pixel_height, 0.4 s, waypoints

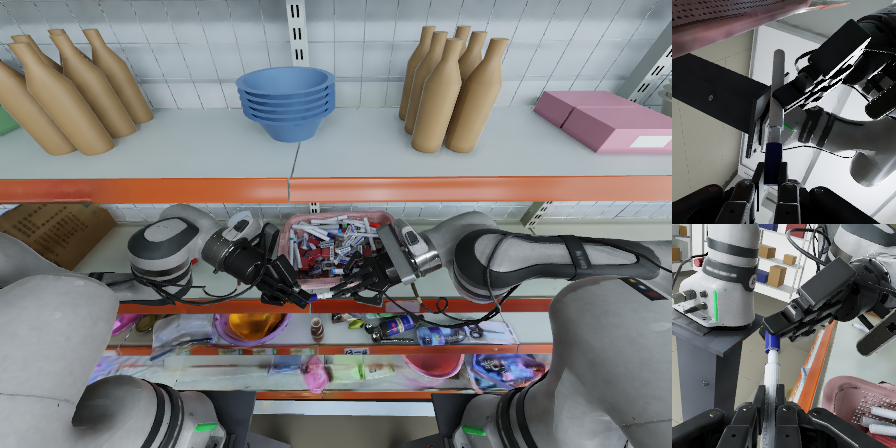R 0 488 269, -90 35 -25, -33 -21 92, 13. L -71 461 236, 86 25 -45, 37 -90 21, 16. Camera 622, 0 71 70, 100 1 0

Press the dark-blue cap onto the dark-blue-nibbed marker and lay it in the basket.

R326294153499499504488 L306296159501497499485
